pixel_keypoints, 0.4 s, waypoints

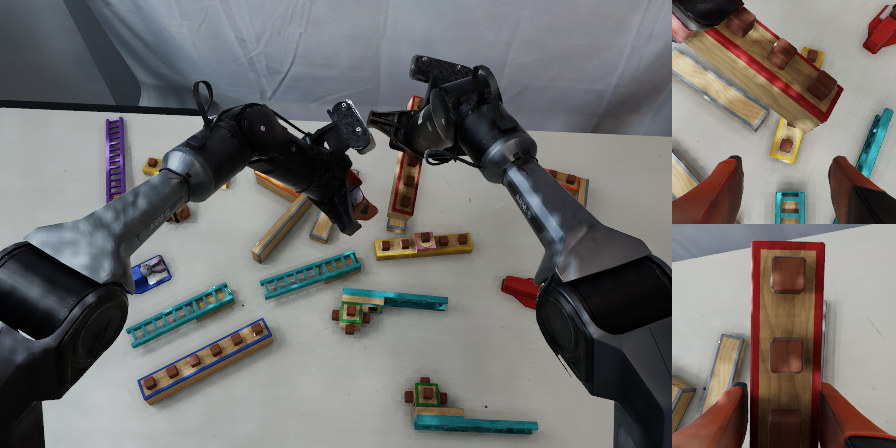R 116 -120 786, -11 3 99, 96 25 10, 31. L 33 -38 733, 60 26 75, 36 76 -55, 45. Camera 758, 0 -55 -83

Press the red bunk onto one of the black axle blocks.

R600352503570374505583380501 L467415500533488498514434502
